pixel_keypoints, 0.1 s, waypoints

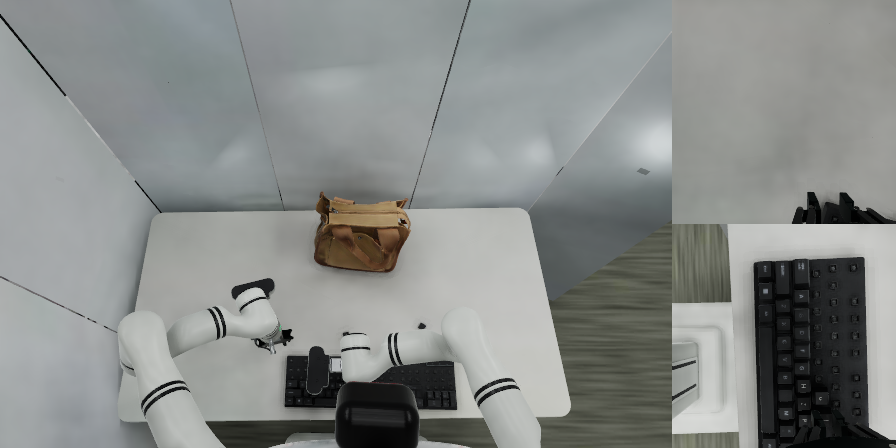R 44 389 1150, 2 43 90, 1 -90 43, 13. L -149 306 1159, 2 44 90, 97 -23 9, 25. Camera 1246, -1 -43 -90

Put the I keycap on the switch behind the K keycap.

R518718501517735502517719500 L436662500452673500432680500
